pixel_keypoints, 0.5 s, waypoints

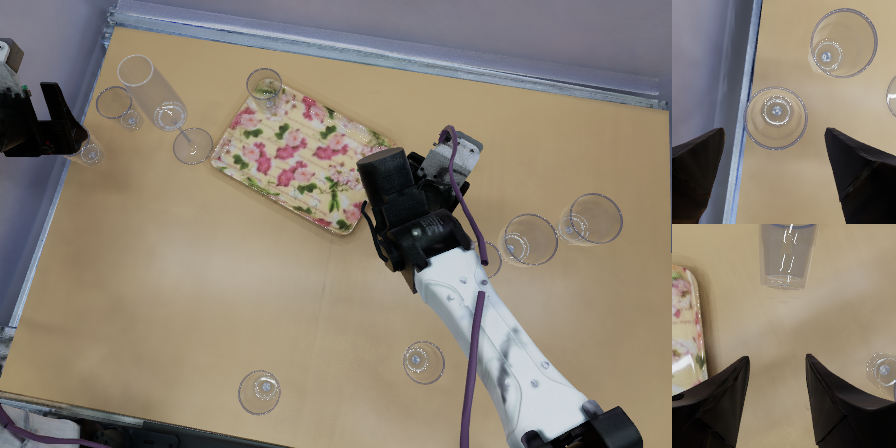R 141 -40 698, 42 -41 81, 83 53 -17, 45. L -457 -151 693, -1 -49 87, 100 0 1, 82. Camera 757, 0 -24 -97

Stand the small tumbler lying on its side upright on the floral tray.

R600424492593366498646423491 L169400500251361500185361500
